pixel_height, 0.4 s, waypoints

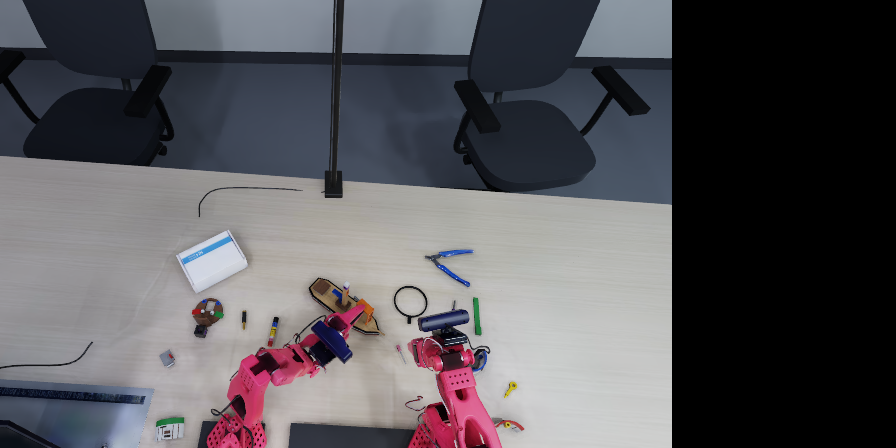R 181 783 254, -8 88 46, 98 0 19, 18. L 74 772 325, 73 2 68, -1 100 -1, 5. Camera 878, 2 82 57, 100 -3 0

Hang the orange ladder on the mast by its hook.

R417344095500500500499 L359306106503500497497
